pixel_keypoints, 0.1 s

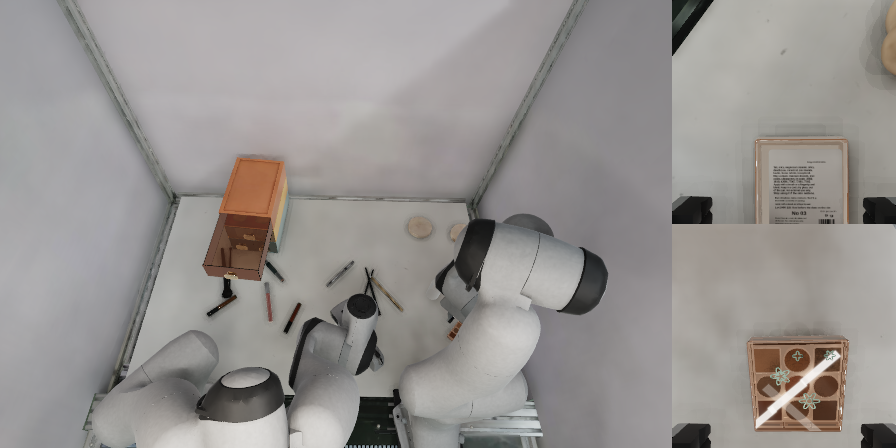R 383 319 1159, -22 68 70, 71 60 -36, 76. L 57 352 1124, -1 57 82, -59 -66 46, 77. Camera 1181, 2 -56 -83

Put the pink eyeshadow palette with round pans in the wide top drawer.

R647625512615640512644674509 L521655516507654516530696515
